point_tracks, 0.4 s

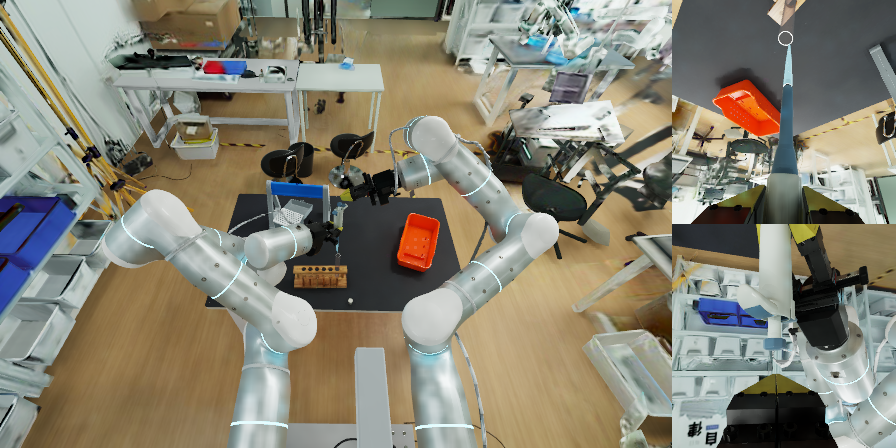R 26 -88 999, -94 30 14, 15 77 -62, 0. L 5 14 1118, 60 -15 78, -70 -56 43, 22. Camera 1269, 2 -63 -77
0: (379.0, 185.3, 0.982)
1: (343.3, 194.9, 1.005)
2: (344.4, 199.3, 0.993)
10: (316.0, 233.6, 1.024)
11: (333.4, 224.6, 1.127)
12: (341.5, 231.1, 1.108)

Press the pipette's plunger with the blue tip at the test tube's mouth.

0: (379.3, 187.3, 0.985)
1: (343.8, 197.0, 1.009)
2: (344.8, 201.4, 0.997)
10: (316.9, 233.7, 1.023)
11: (336.3, 226.4, 1.122)
12: (340.2, 229.5, 1.113)
